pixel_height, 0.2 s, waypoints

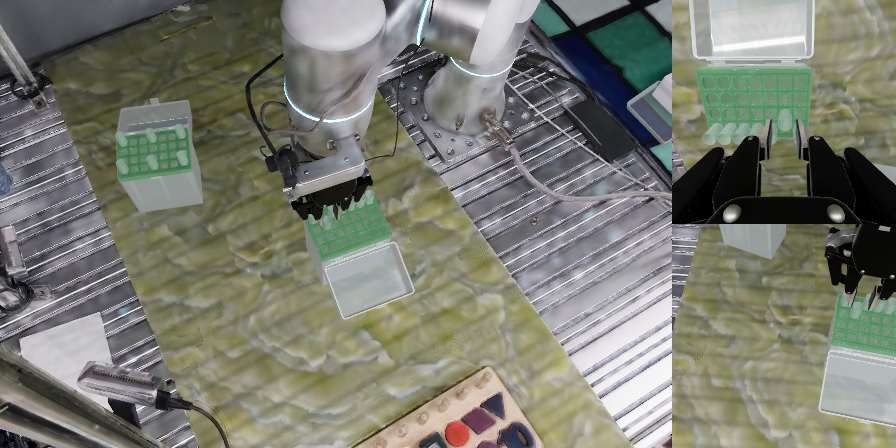R 9 829 416, 0 100 0, -93 0 -37, 22. Camera 1008, 2 90 43, 100 -2 0

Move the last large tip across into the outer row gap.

R328216175500500500499
